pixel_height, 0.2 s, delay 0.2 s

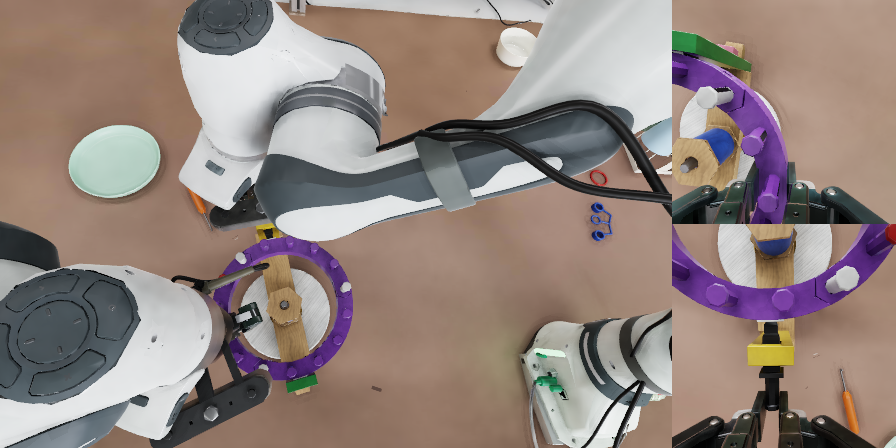R -71 533 267, -3 100 7, -97 -1 -26, 15. L -108 551 50, 5 99 9, -90 8 -43, 25. Camera 706, 10 92 39, 99 -10 0

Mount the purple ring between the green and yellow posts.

R263203169499500499485 L225333154500501500476
